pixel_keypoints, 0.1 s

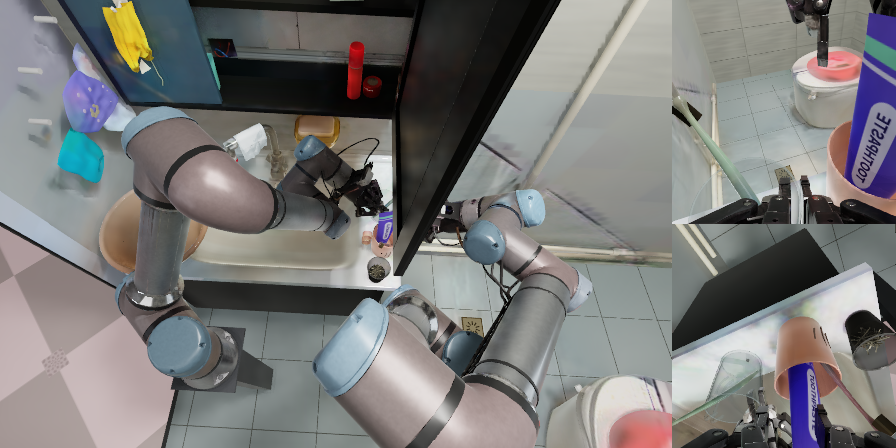R 203 -4 938, -61 9 79, -49 73 -47, 40. L 141 -36 1044, 71 52 48, -36 85 -39, 9. Camera 994, 2 -46 -89

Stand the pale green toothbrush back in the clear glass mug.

R614472512585474517573485520 L520448499546486500548478497
